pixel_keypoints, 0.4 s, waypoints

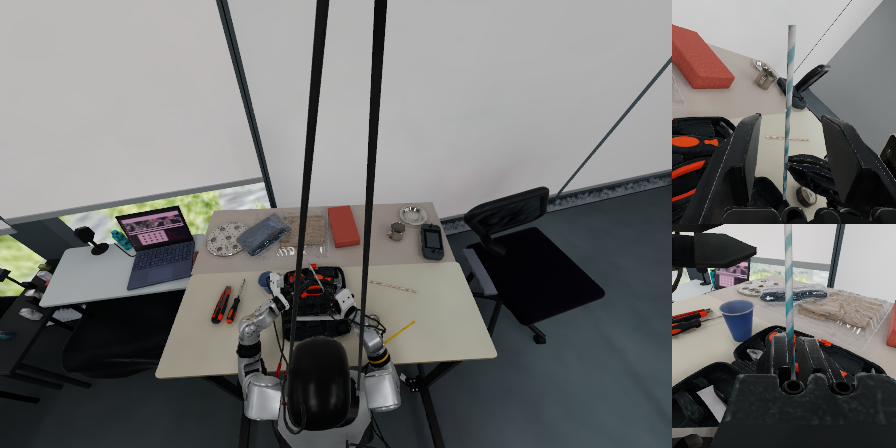R -34 231 913, -70 -45 56, 71 -53 47, 5. L -97 183 874, 68 -53 51, 62 4 -79, 37. Camera 994, 0 -66 -75

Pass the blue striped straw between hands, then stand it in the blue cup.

R516634499488602501492598495 L442620500475585504467581495
